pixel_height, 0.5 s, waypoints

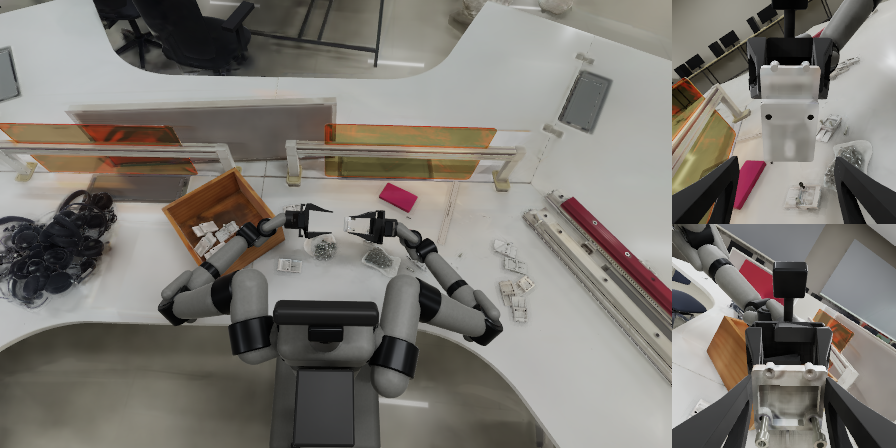R 68 958 522, -99 -16 -1, 7 -50 86, 44. L -2 985 546, 100 7 -3, -6 50 -87, 61. Camera 1229, 2 88 48, 100 -2 0

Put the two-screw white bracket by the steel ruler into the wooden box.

R352225271500500500456 L344225235499501500501
